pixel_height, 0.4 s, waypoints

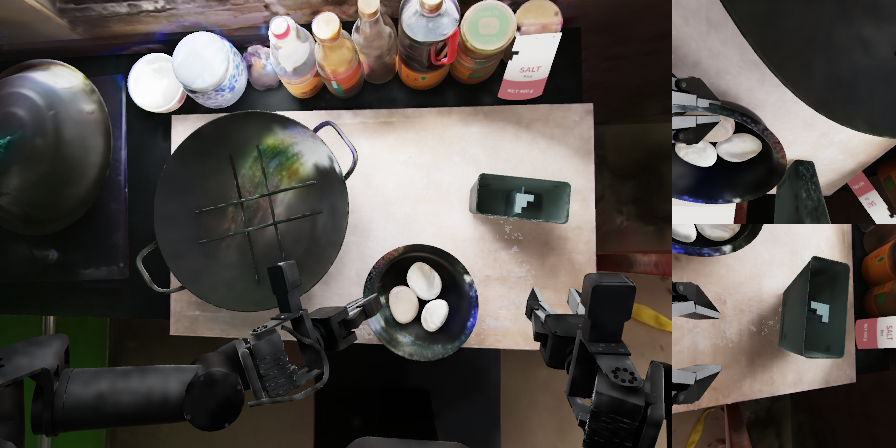R 227 722 -78, 1 88 47, 100 0 -1, 46. L -53 792 -99, 63 71 31, 71 -69 12, 8. Camera 871, -14 99 5, 99 14 0

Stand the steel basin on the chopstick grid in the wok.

R554299149500500500501 L360308175500500499492
